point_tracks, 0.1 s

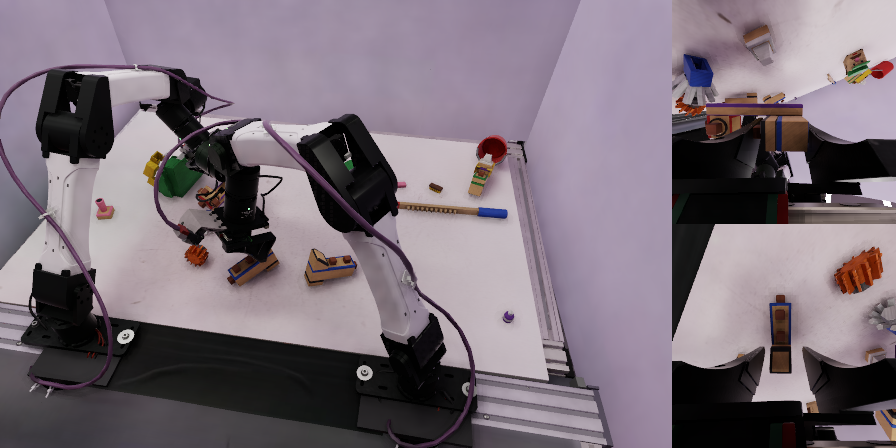R -169 50 875, -20 80 56, -59 -56 59, 61. L -231 -120 980, 61 68 41, 63 -73 28, 59. Camera 727, 0 -70 -71
0: (258.0, 199.0, 0.808)
1: (261.8, 260.9, 0.852)
2: (242.7, 237.1, 0.899)
10: (194.2, 129.6, 0.930)
11: (245.6, 158.6, 0.991)
12: (221.4, 182.8, 0.969)

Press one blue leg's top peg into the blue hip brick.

0: (258.1, 198.9, 0.808)
1: (261.9, 261.0, 0.851)
2: (242.7, 237.1, 0.899)
10: (196.4, 131.2, 0.931)
11: (245.8, 162.5, 0.987)
12: (225.2, 182.8, 0.967)
